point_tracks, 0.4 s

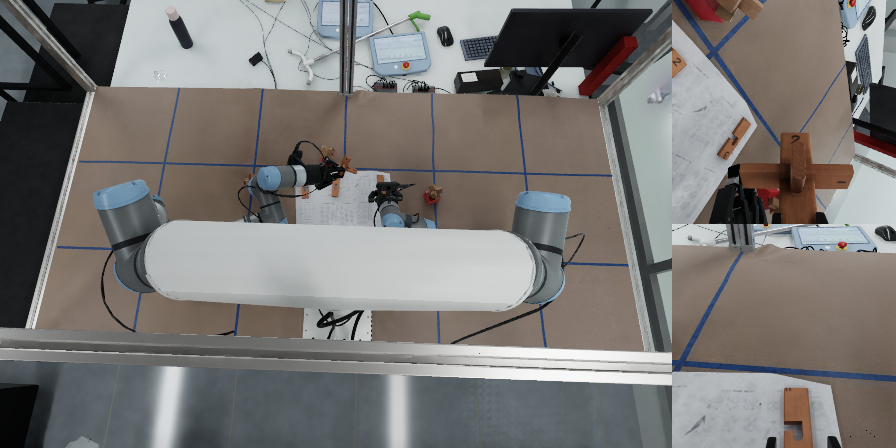R 197 -143 1686, 0 -48 88, 100 -4 -2, 38. L 15 -192 1501, 78 -15 61, 33 -73 -59, 28. Camera 1635, -1 -30 -95
0: (386.4, 202.2, 1.580)
1: (376.2, 190.1, 1.686)
2: (390.2, 189.5, 1.685)
10: (313.7, 174.4, 1.428)
11: (342.1, 166.9, 1.487)
12: (337.8, 177.3, 1.515)

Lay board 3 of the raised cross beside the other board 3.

0: (386.4, 202.2, 1.580)
1: (376.2, 190.1, 1.686)
2: (390.1, 189.4, 1.685)
10: (305.6, 172.1, 1.396)
11: (338.3, 166.9, 1.430)
12: (336.7, 169.7, 1.448)
